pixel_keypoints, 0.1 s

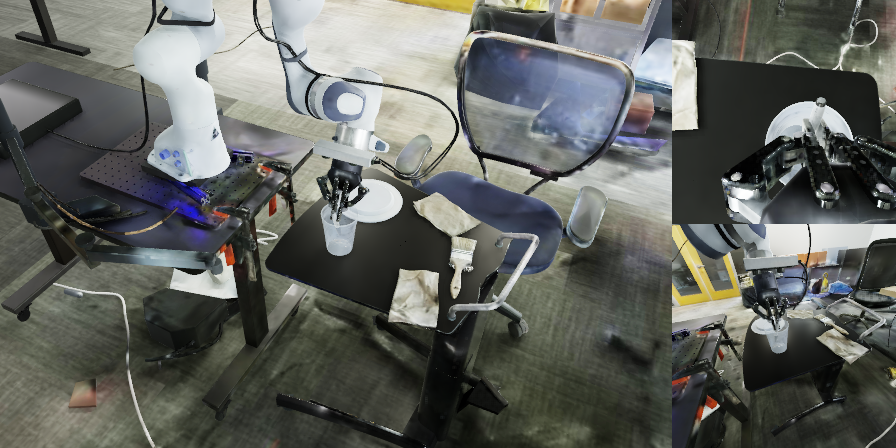R 0 -21 1365, -21 95 24, -93 -27 25, 11. Camera 1014, 0 -75 -67

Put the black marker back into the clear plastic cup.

R511420506506494506498492504
